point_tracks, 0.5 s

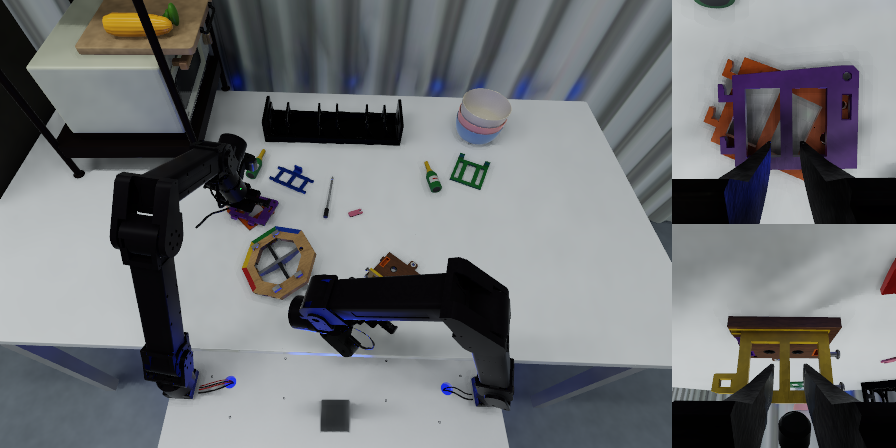R 82 153 846, 46 -6 89, -76 -55 35, 23. L -234 -41 1011, 8 39 92, 93 30 -21, 23. Camera 853, 1 -56 -83
0: (350.4, 308.6, 0.740)
1: (381.8, 300.9, 0.839)
2: (366.2, 288.8, 0.854)
10: (230.4, 185.9, 0.900)
11: (252.8, 210.5, 1.006)
12: (238.2, 205.6, 1.015)

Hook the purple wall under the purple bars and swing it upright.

0: (350.3, 308.6, 0.739)
1: (381.7, 300.9, 0.838)
2: (366.0, 288.7, 0.854)
10: (232.5, 188.6, 0.913)
11: (254.4, 212.7, 1.019)
12: (239.9, 207.8, 1.028)
